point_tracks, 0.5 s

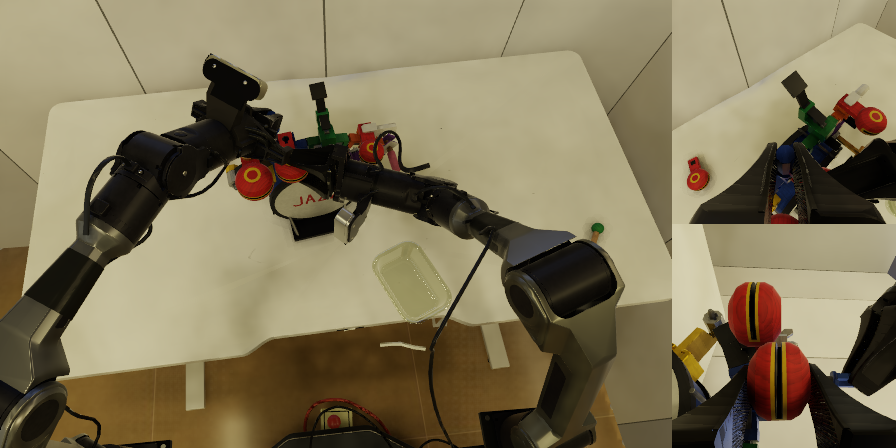R -62 -89 752, -96 -25 11, 0 -39 -92, 39. L -93 -146 692, 41 -38 83, 85 48 -20, 12. Camera 868, -1 -43 -90
0: (371.7, 184.7, 0.739)
1: (296.9, 174.6, 0.780)
2: (293.8, 155.3, 0.725)
10: (217.6, 140.4, 0.593)
11: (279.4, 124.7, 0.689)
12: (260.8, 114.8, 0.696)

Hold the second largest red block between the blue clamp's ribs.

0: (371.7, 184.7, 0.739)
1: (295.9, 168.5, 0.762)
2: (294.9, 162.0, 0.743)
10: (230.0, 139.2, 0.603)
11: (284.9, 119.2, 0.699)
12: (273.1, 113.1, 0.703)
